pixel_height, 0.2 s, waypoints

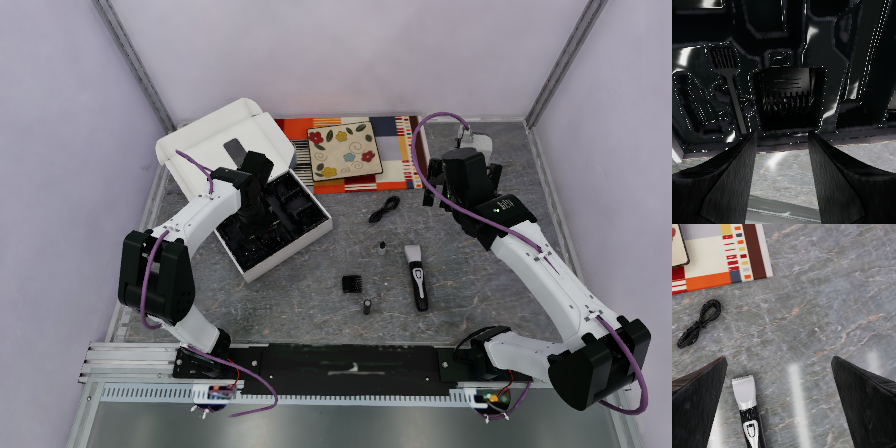R 235 714 484, 15 57 81, 99 -3 -16, 86. L -201 861 455, -3 98 18, 83 -7 55, 41. Camera 944, -3 87 49, 100 3 0

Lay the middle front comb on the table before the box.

L268236083497498500499
